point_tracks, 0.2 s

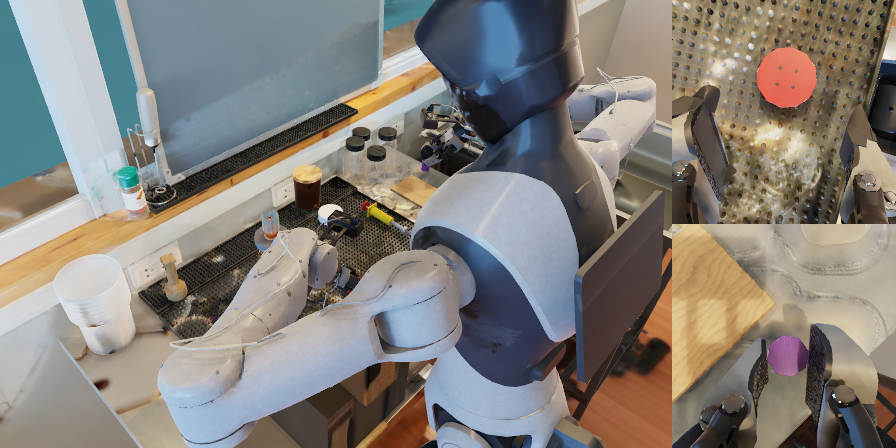R 249 -175 1534, -69 55 46, 0 -64 77, 22. L 22 116 1171, 31 23 92, 87 32 -38, 66. Camera 903, 0 -77 -64
0: (461.2, 132.9, 1.479)
1: (427.4, 164.6, 1.518)
2: (425.4, 156.1, 1.550)
10: (327.7, 270.5, 1.061)
11: (364.5, 286.8, 1.155)
12: (328.8, 272.1, 1.187)

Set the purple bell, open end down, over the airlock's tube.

0: (452.9, 125.3, 1.432)
1: (417.2, 155.7, 1.477)
2: (416.1, 151.6, 1.492)
10: (327.7, 270.5, 1.061)
11: (364.3, 286.8, 1.155)
12: (329.1, 272.2, 1.187)
